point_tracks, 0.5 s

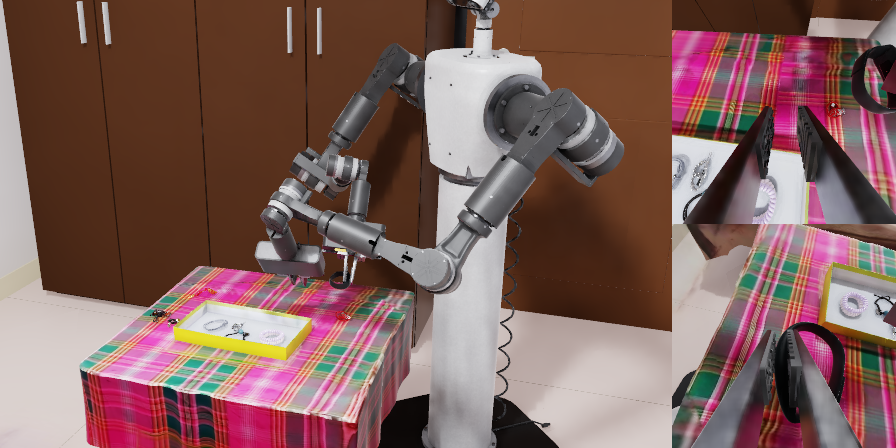R 29 130 1877, -14 93 -34, -99 -12 7, 9. L -87 131 1858, 15 49 86, 98 7 -21, 19. Camera 878, 0 -94 -34
0: (354.7, 231.5, 1.917)
1: (354.3, 279.1, 1.876)
2: (342.2, 277.6, 1.878)
10: (289.5, 256.0, 1.755)
11: (307.4, 279.9, 1.854)
12: (291.6, 278.6, 1.862)

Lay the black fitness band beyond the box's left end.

0: (354.7, 231.5, 1.917)
1: (353.2, 279.0, 1.876)
2: (343.2, 277.7, 1.878)
10: (314.9, 252.1, 1.740)
11: (334.5, 270.6, 1.843)
12: (319.7, 266.6, 1.855)
